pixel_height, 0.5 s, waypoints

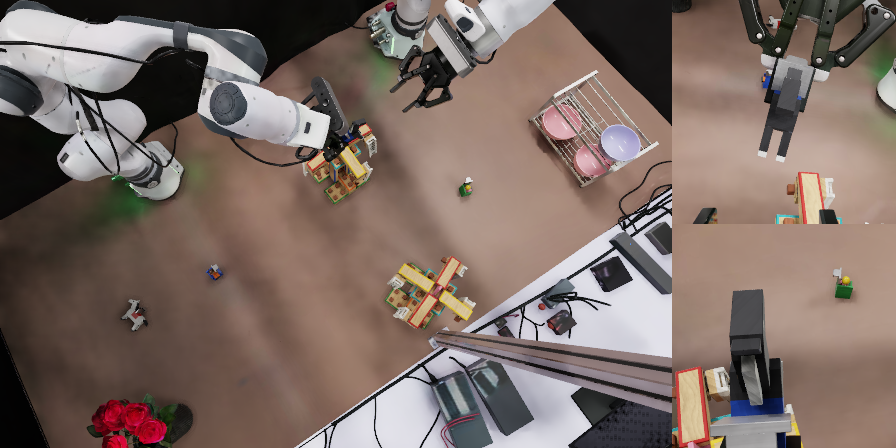R 6 845 400, 54 82 20, 38 -2 -92, 23. L 144 784 471, -70 63 -33, -54 -17 82, 49. Camera 1329, 0 97 23, 100 0 0

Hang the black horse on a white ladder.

R340137497504502499477 L397102559484517496499
